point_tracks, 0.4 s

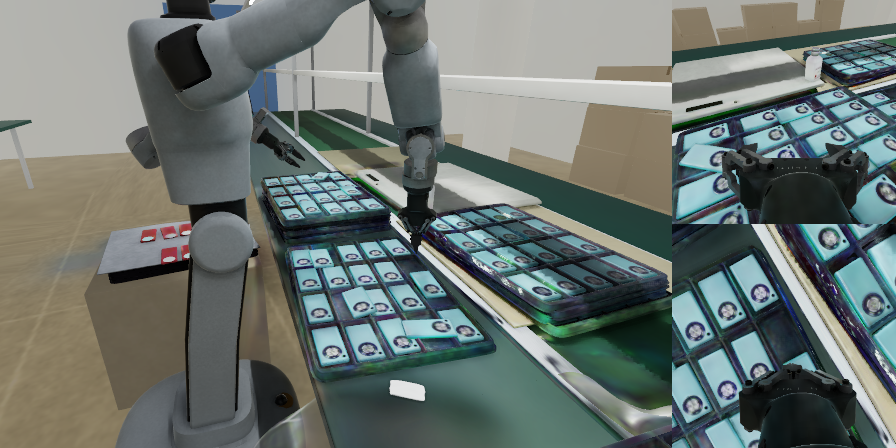R 206 68 991, 7 87 48, 97 6 -25, 0. L -127 -231 1466, 82 55 15, -10 40 -91, 102. Camera 523, 0 -93 -38
0: (417.2, 209.0, 0.933)
1: (411.9, 250.1, 0.993)
2: (419.8, 250.7, 0.988)
10: (276.4, 145.3, 1.449)
11: (299.8, 167.8, 1.411)
12: (305.7, 159.7, 1.522)

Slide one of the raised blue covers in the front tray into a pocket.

0: (419.2, 215.2, 0.955)
1: (412.7, 256.7, 1.008)
2: (420.5, 257.2, 1.004)
